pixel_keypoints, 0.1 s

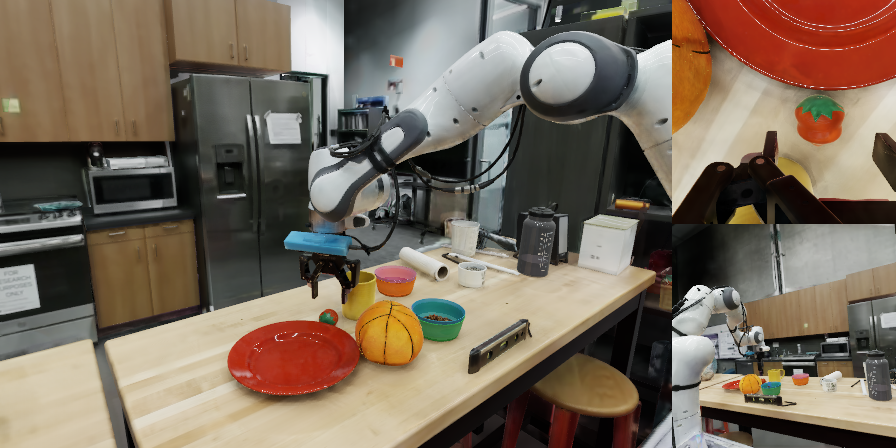R -15 171 910, 0 97 24, -93 -9 37, 70. Camera 459, 0 -97 -24

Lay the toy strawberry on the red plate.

R493544504510622506477613503
